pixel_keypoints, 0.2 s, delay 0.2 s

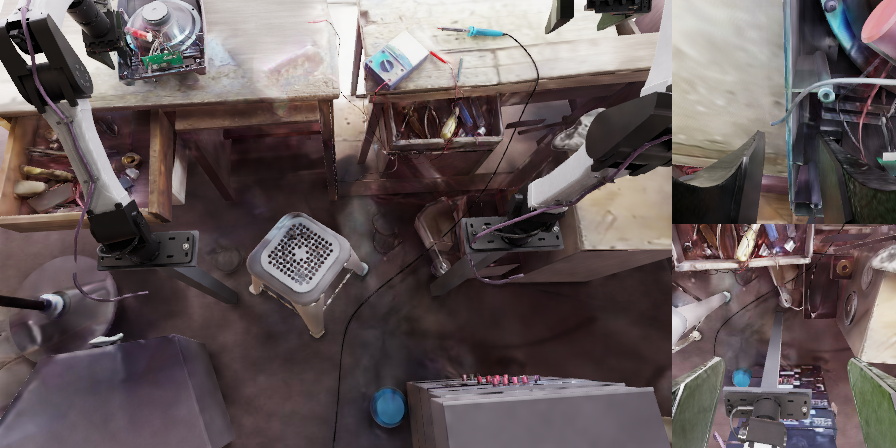R 413 -346 666, -4 -14 99, 100 -7 3, 87. L -546 -408 975, -7 10 99, 98 -16 8, 35. Camera 826, -1 -33 -94

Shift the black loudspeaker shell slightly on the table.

R793154500 L259212496296248496277253498
